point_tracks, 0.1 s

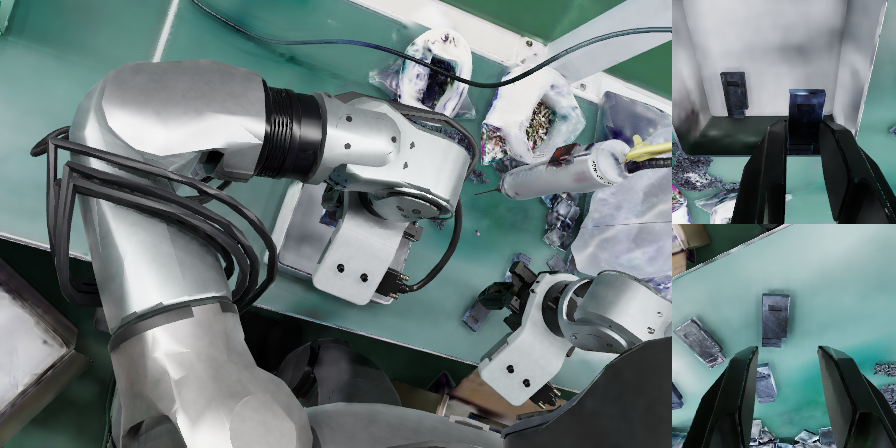R 163 83 723, -33 9 94, -73 -66 -19, 32. L 4 -19 658, -34 9 94, -88 -39 -28, 18. Camera 689, 32 -8 -94
0: (576.6, 309.5, 0.610)
1: (516.6, 323.8, 0.728)
2: (481.2, 290.9, 0.718)
10: (394.6, 184.3, 0.546)
11: (321.8, 194.6, 0.653)
12: (358.1, 210.9, 0.663)

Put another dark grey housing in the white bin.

0: (576.2, 313.8, 0.618)
1: (518.0, 327.0, 0.736)
2: (483.1, 294.2, 0.726)
10: (396.3, 182.0, 0.543)
11: (326.5, 194.0, 0.652)
12: (358.0, 207.7, 0.661)
